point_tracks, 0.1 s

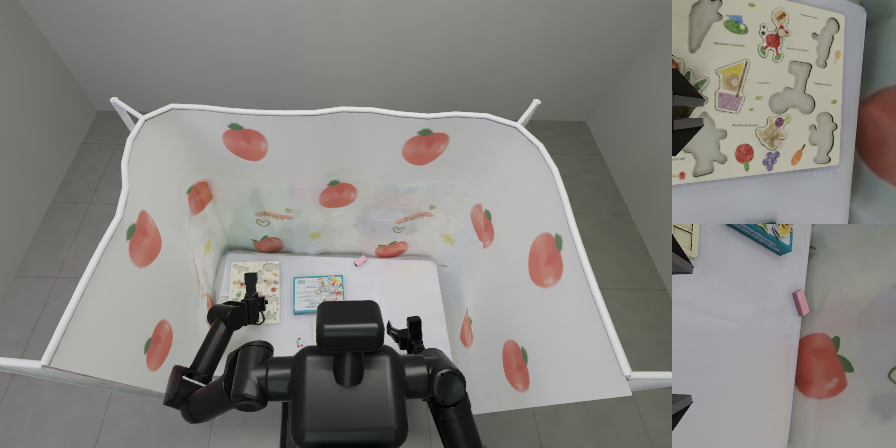R 248 374 1354, -14 -39 91, 99 -12 10, 86. L -318 312 1457, -6 3 100, 100 -6 6, 9. Camera 1499, 1 -51 -86
0: (411.0, 342.9, 1.244)
1: (387.2, 323.2, 1.348)
2: (413.9, 319.2, 1.359)
10: (254.2, 305.0, 1.337)
11: (262.8, 299.1, 1.458)
12: (255.6, 299.6, 1.456)

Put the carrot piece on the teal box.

0: (411.0, 342.9, 1.244)
1: (387.2, 323.2, 1.348)
2: (413.8, 319.2, 1.359)
10: (263.2, 305.5, 1.336)
11: (271.1, 299.6, 1.456)
12: (265.0, 299.9, 1.455)
